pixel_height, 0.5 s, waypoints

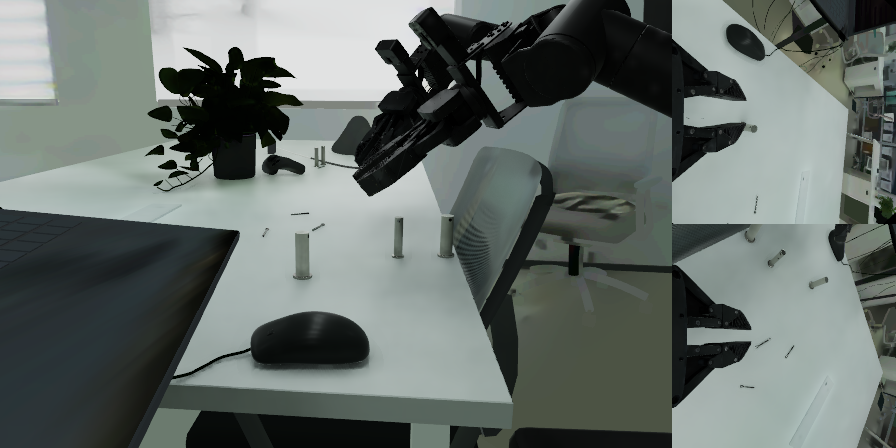R 53 137 1072, -55 72 -42, -63 -3 77, 19. L 39 117 715, -79 61 -10, -13 0 99, 37. Camera 258, 0 24 97, 100 0 0

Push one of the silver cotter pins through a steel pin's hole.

R331201045509453488499 L338220077500476496498
